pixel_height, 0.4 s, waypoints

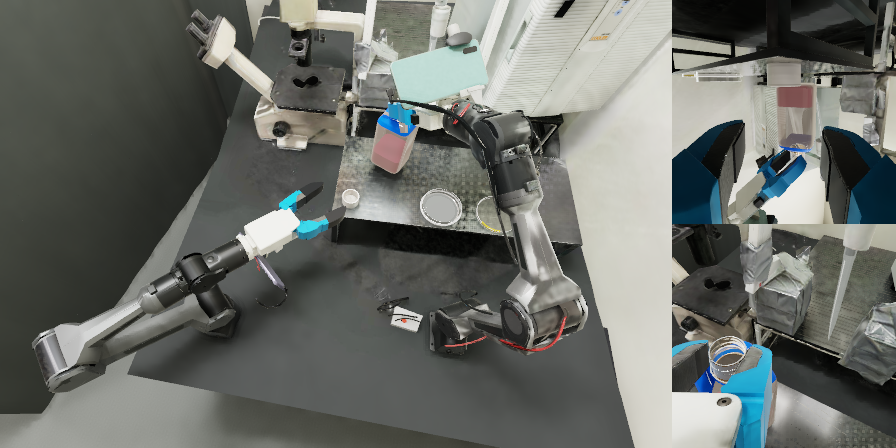R 153 549 577, -25 56 79, 95 0 30, 36. L -1 680 423, 80 13 59, -59 0 81, 66. Camera 907, 2 88 47, 100 -2 0

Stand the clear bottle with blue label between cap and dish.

R405135371506488502464 L330199226500500500501
